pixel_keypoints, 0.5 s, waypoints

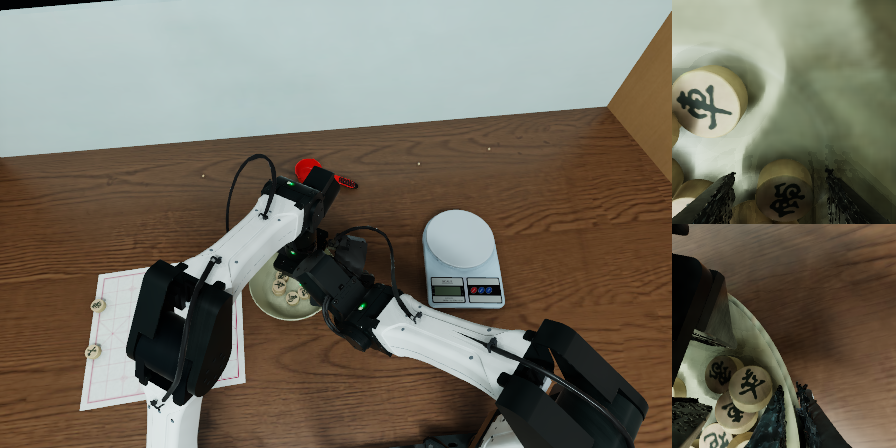R -1 95 766, -13 -20 97, 98 14 16, 8. L -64 88 808, -2 49 87, 39 -80 46, 36. Camera 813, -2 -50 -87

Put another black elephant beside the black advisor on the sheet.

R510610500495573501506576499 L464529508473554505462586509
